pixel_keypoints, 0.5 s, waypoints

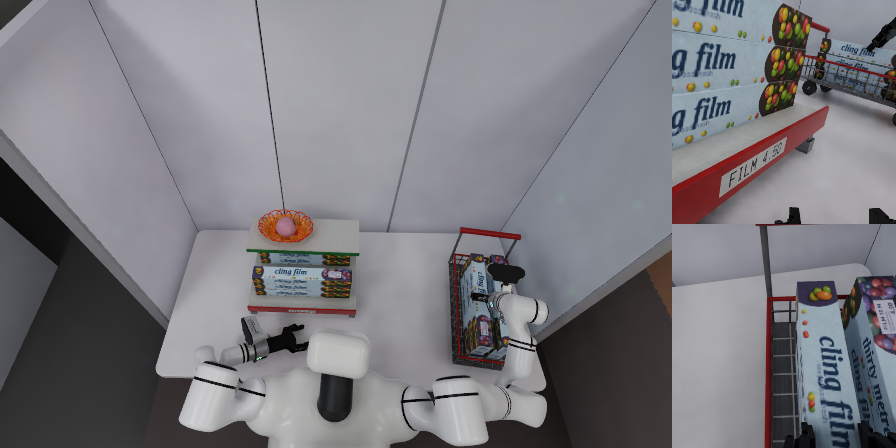R 464 232 1238, 4 10 99, 99 13 -5, 37. L -106 376 1310, 85 -11 51, 46 61 -64, 62. Camera 1329, 3 -57 -82

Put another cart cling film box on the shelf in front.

R645598446618596446633592454
